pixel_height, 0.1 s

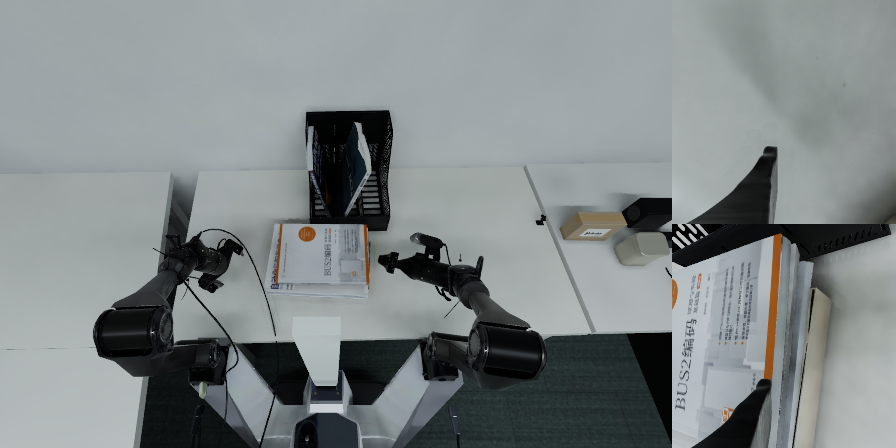R 178 883 399, -51 70 51, 83 55 8, 99. L -293 913 393, 10 96 27, 54 -28 79, 91. Camera 976, 1 86 51, 100 -1 0

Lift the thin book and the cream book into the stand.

R390261090491495517500 L236266055485486485499
